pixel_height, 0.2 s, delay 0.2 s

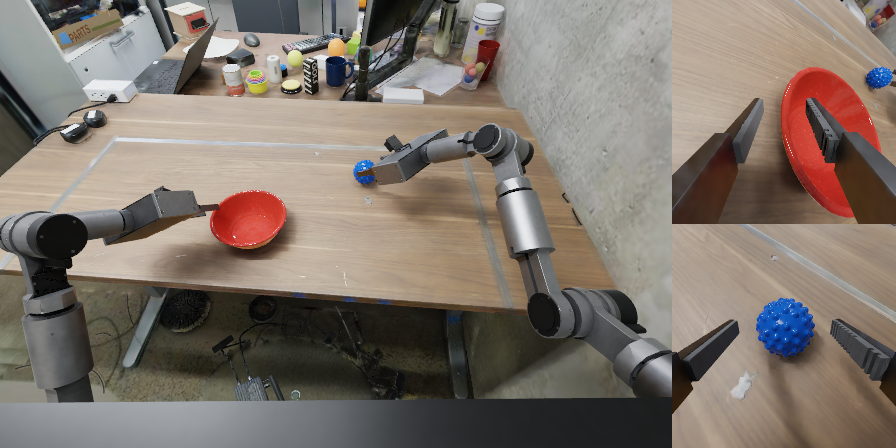R 89 511 614, -52 64 56, 73 0 68, 77. L -279 507 463, 39 61 69, 86 -51 -3, 35. Base. Head 0 50. Camera 575, 0 77 64, 100 0 0

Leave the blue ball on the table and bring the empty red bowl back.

R395156128499500499515 L171204136500500500538
